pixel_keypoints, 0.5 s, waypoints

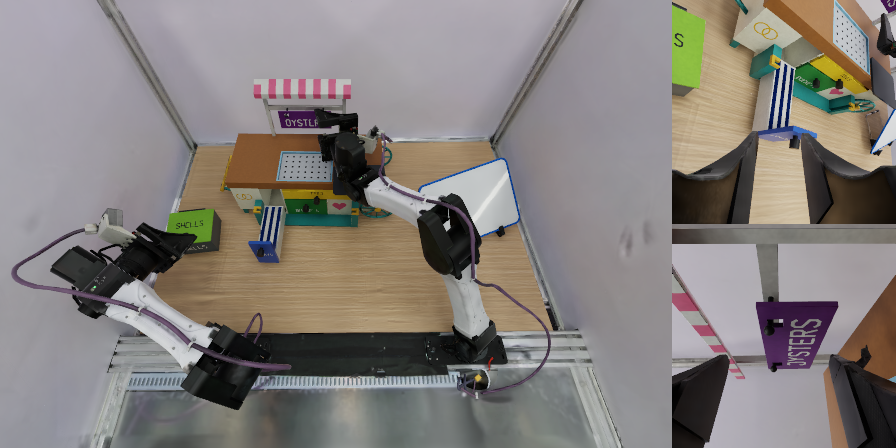R -41 -275 850, -20 -83 51, 3 52 86, 86. L -350 36 704, 22 -62 75, 73 -41 -55, 34. Camera 863, -2 -51 -86

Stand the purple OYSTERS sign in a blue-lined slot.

R492402509481331504485379512 L315582500354517503346529497
